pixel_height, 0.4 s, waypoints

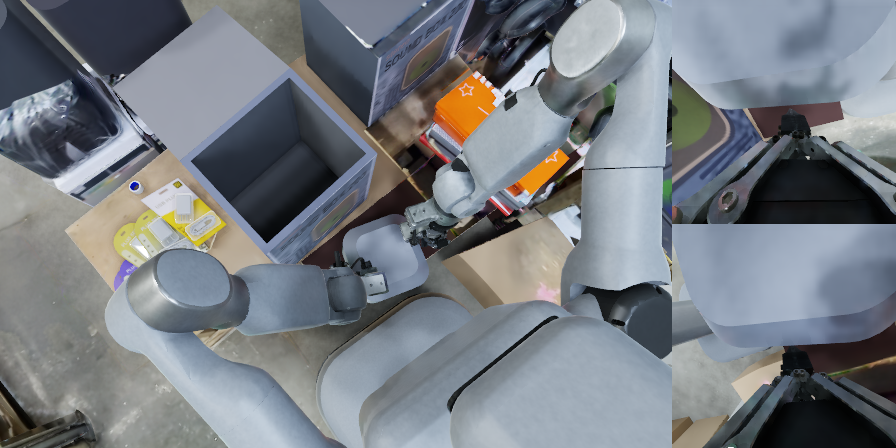R 208 1141 190, -6 98 -19, -36 16 92, 0. L 17 1142 113, 5 98 22, 21 20 -96, 0. Camera 1204, 0 98 21, 100 0 0

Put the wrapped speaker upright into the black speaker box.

R419247064500500500500 L349275064500500500501
